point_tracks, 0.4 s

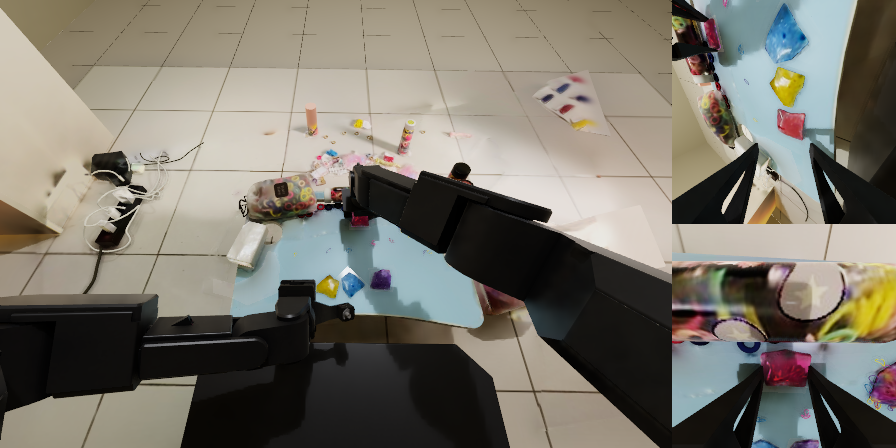R 66 -20 752, -1 48 88, 100 -6 5, 49. L -74 156 587, -2 -8 100, 1 100 8, 59. Base. Camera 646, 1 -52 -86
0: (364.2, 191.8, 0.646)
1: (347.3, 217.6, 0.750)
2: (371.9, 216.2, 0.753)
10: (294.4, 320.2, 0.467)
11: (302.1, 313.9, 0.590)
12: (301.4, 278.3, 0.584)
base: (0.000, 0.000, 0.000)

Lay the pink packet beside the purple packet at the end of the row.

0: (370.2, 195.4, 0.625)
1: (352.5, 222.7, 0.726)
2: (376.5, 221.2, 0.730)
10: (268.6, 309.8, 0.457)
11: (281.4, 307.1, 0.579)
12: (281.0, 269.9, 0.574)
